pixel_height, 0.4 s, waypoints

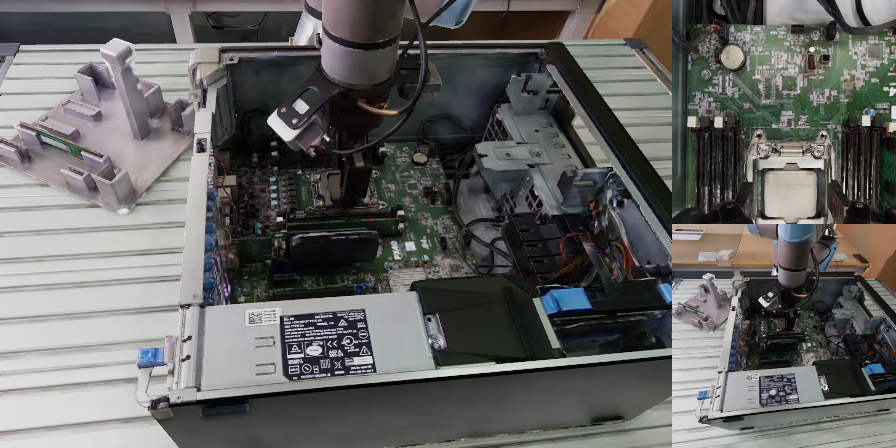R 41 462 441, 0 100 -1, 13 -1 -99, 64. Camera 499, 5 78 63, 100 -7 0

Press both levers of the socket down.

R344185033500500500501
